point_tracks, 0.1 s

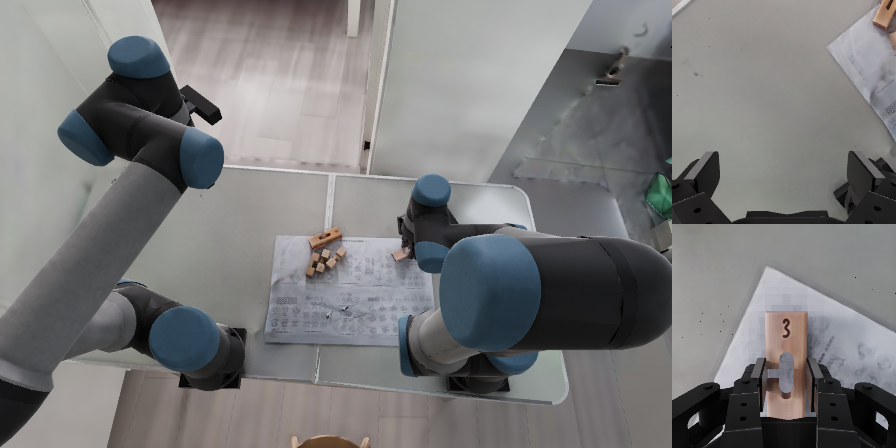R 196 66 1071, 0 48 88, 43 80 -43, 26. L -296 -109 840, -1 47 88, 75 59 -30, 85. Camera 1008, 0 -47 -88
0: (417.4, 227.8, 0.965)
1: (405.0, 241.7, 1.081)
2: (413.7, 256.0, 1.061)
10: (175.5, 133.7, 0.734)
11: (211.3, 186.1, 0.824)
12: (179.2, 158.8, 0.856)

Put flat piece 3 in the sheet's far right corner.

0: (415.5, 229.7, 0.973)
1: (406.5, 247.1, 1.083)
2: (410.4, 253.2, 1.075)
10: (175.5, 133.8, 0.734)
11: (211.3, 186.2, 0.824)
12: (179.2, 158.9, 0.856)
